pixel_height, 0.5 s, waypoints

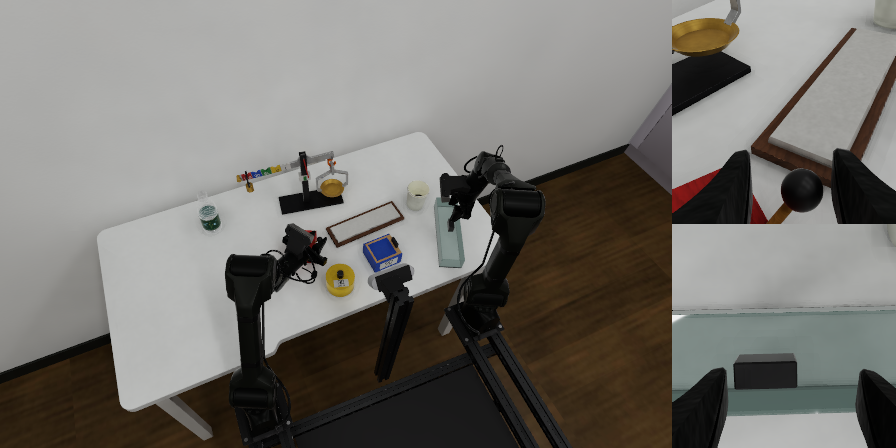R 356 1065 808, -20 98 6, 10 -4 99, 54. L -53 1100 734, 53 30 79, 83 1 -56, 34. Camera 1181, 0 81 58, 100 0 0

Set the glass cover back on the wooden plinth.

R459214120495496499501 L318239079500500500502
